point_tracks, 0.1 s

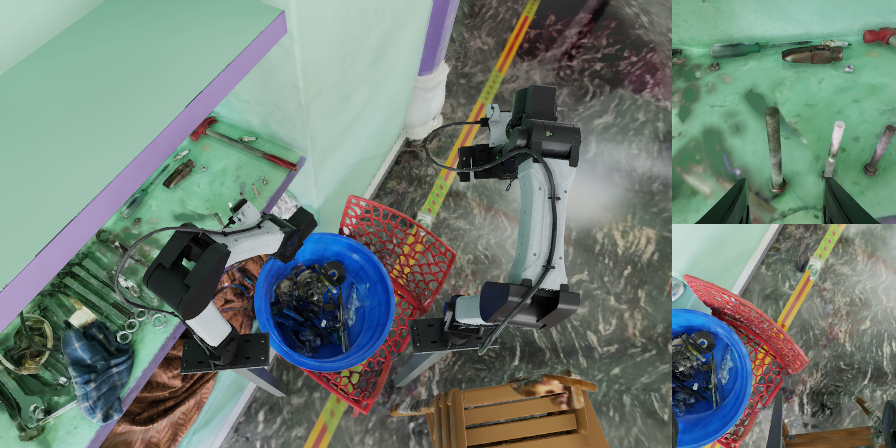R 310 -118 795, -3 1 100, 100 -5 3, 98. L -253 1 959, -77 -32 56, 58 -71 39, 37. Camera 946, -1 -49 -87
0: (511.2, 157.5, 0.675)
1: (455.3, 169.3, 0.793)
2: (510.6, 166.8, 0.796)
10: (268.0, 240.7, 0.892)
11: (244.2, 216.5, 0.970)
12: (228.7, 232.5, 0.948)

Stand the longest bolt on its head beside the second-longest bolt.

0: (511.2, 157.4, 0.675)
1: (455.3, 169.1, 0.793)
2: (510.6, 166.6, 0.796)
10: (268.8, 238.3, 0.889)
11: (245.3, 213.4, 0.966)
12: (229.7, 230.0, 0.945)
